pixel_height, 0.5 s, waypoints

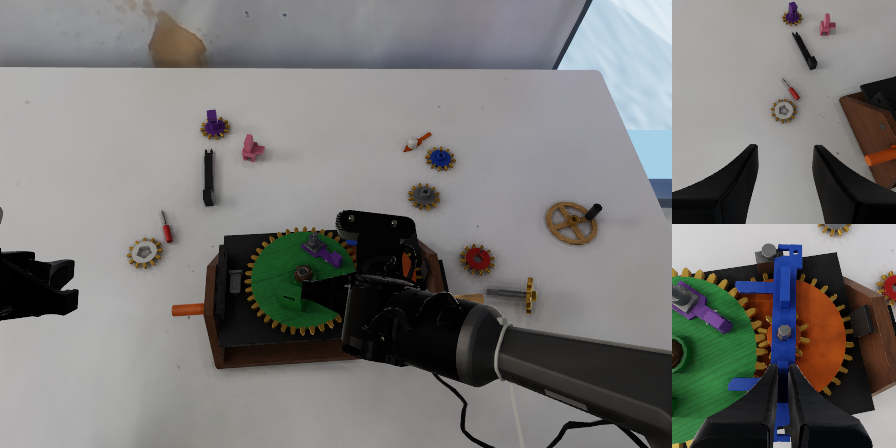R 60 567 250, 7 87 49, 99 -1 -13, 7. L -310 483 237, 14 75 65, 98 0 -21, 41. Camera 683, 2 85 52, 100 -2 0

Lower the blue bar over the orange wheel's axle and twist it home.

R373290115500500500515 L044267200500500500501
